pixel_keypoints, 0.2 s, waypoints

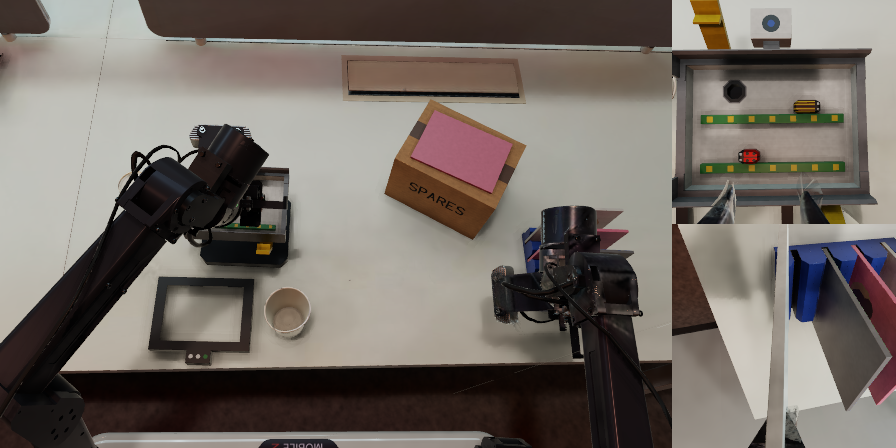R 340 101 802, 40 17 90, -2 -98 20, 5. L -152 -34 811, -3 -6 100, 100 5 3, 33. Camera 957, 6 -41 -91

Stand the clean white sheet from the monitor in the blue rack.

R743587517749611510748591510 L378467499413465500373463499
